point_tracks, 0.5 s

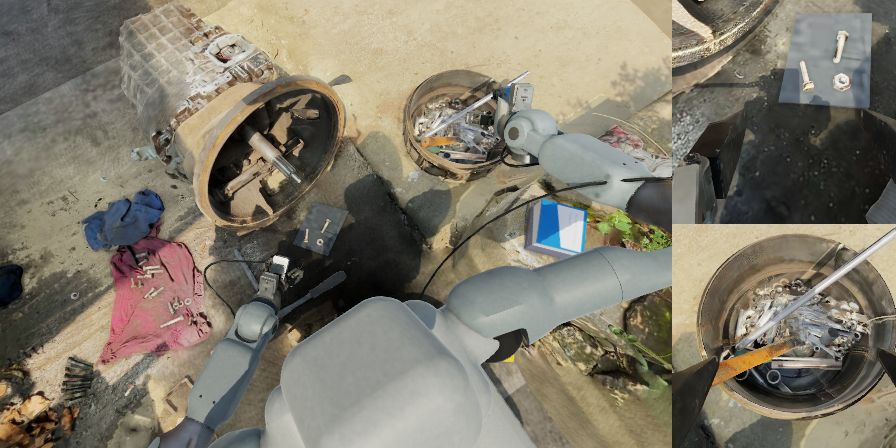R 399 -288 1178, 2 -35 94, 100 2 -1, 100. L -141 100 1327, 17 -46 87, 97 24 -6, 71. Camera 1462, 0 -27 -96
0: (501.6, 120.8, 1.066)
1: (463.9, 114.6, 1.179)
2: (509.5, 115.4, 1.178)
10: (277.4, 280.8, 1.223)
11: (303.4, 261.3, 1.325)
12: (274.1, 253.9, 1.330)

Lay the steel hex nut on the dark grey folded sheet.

0: (501.7, 120.8, 1.066)
1: (463.7, 114.7, 1.179)
2: (509.7, 115.5, 1.178)
10: (240.3, 305.2, 1.141)
11: (276.5, 282.5, 1.238)
12: (236.2, 271.0, 1.245)
